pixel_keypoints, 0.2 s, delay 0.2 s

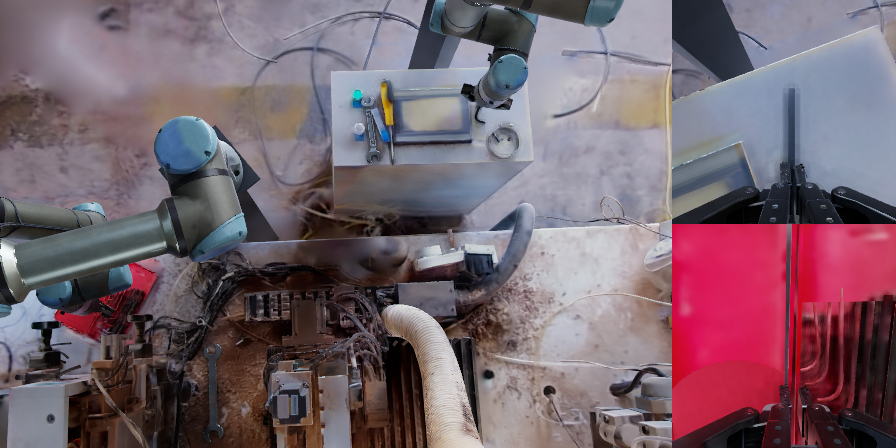R -648 228 1623, -4 25 97, 90 44 -7, 9. L 374 -313 1522, 6 0 100, 94 33 -6, 5. Camera 1658, 0 -16 -99

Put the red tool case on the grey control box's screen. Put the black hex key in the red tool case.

R246608482259615483265620483 L657300477651316479644313479
